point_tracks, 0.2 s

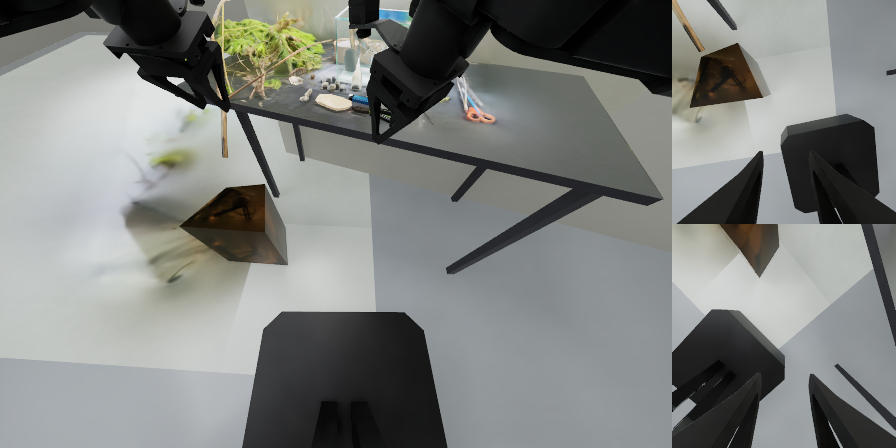R 77 -141 279, -18 33 93, 71 -61 36, 40. L -194 -191 293, 5 27 96, 98 18 -10, 39. Base. Camera 326, 0 -51 -86
0: (445.9, 21.4, 0.168)
1: (375.0, 138.1, 0.268)
2: (399.5, 120.9, 0.289)
10: (124.6, -12.9, 0.178)
11: (229.2, 103.5, 0.290)
12: (194.6, 99.4, 0.296)
base: (0.000, 0.000, 0.000)

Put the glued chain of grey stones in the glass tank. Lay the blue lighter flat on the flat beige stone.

0: (445.8, 21.6, 0.168)
1: (374.8, 138.4, 0.268)
2: (399.6, 120.9, 0.290)
10: (124.3, -12.9, 0.178)
11: (229.2, 103.5, 0.290)
12: (194.3, 99.4, 0.296)
base: (0.010, -0.001, 0.000)
